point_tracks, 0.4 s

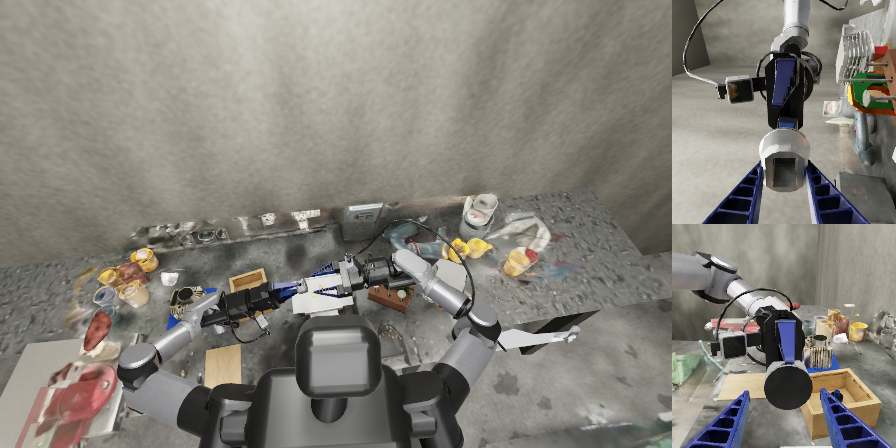R -65 185 996, -98 15 -10, -18 -77 61, 56. L -120 202 1006, 97 -25 -5, 19 59 78, 34. Camera 1155, -1 -62 -78
0: (352.5, 276.7, 1.007)
1: (316.9, 294.0, 0.972)
2: (313.5, 272.5, 1.019)
10: (262.1, 296.5, 1.012)
11: (300.6, 291.3, 1.027)
12: (295.7, 283.8, 0.985)

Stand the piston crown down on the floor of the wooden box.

0: (364.8, 276.3, 0.998)
1: (329.1, 293.7, 0.963)
2: (325.2, 271.7, 1.010)
10: (250.3, 292.7, 1.008)
11: (288.4, 290.4, 1.037)
12: (288.3, 287.2, 1.022)
